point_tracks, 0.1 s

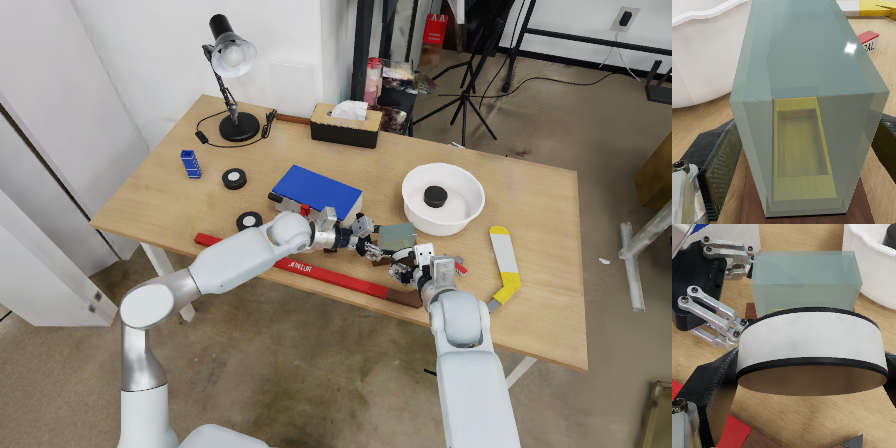R 175 82 986, -14 -28 95, 99 -14 10, 76. L 160 51 1093, 92 10 38, 16 78 -60, 66. Camera 952, 0 -61 -79
0: (424.0, 277.4, 0.872)
1: (388.3, 260.2, 0.981)
2: (426.0, 254.6, 0.991)
10: (355.0, 238.7, 1.047)
11: (398.8, 255.8, 1.067)
12: (390.8, 230.1, 1.119)

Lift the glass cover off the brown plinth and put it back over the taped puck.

0: (424.1, 277.4, 0.872)
1: (396.5, 259.0, 0.983)
2: (418.0, 255.8, 0.989)
10: (357.1, 238.9, 1.051)
11: (400.8, 255.8, 1.070)
12: (392.7, 230.2, 1.122)
